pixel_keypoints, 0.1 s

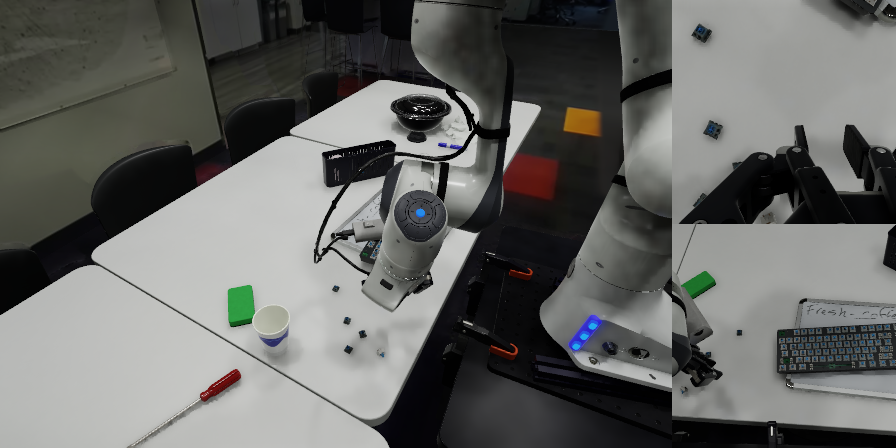R 120 152 801, 2 48 88, 99 -13 4, 34. Camera 689, -2 -80 -60

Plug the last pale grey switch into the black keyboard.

R568590459541626457569614470
